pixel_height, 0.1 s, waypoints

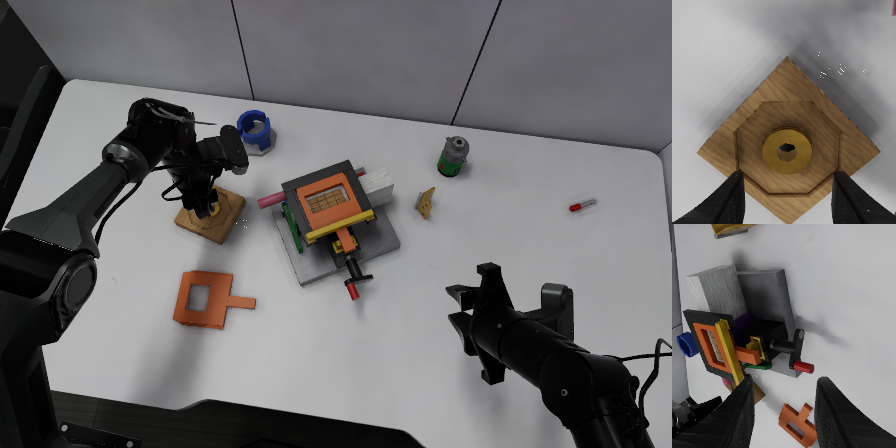R 160 654 159, -31 79 53, 10 59 -80, 31. L -227 794 383, 0 100 0, 35 0 -94, 45. Camera 870, 0 92 38, 100 0 0

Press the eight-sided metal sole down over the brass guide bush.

R460303216500500500501 L203195078501500499499
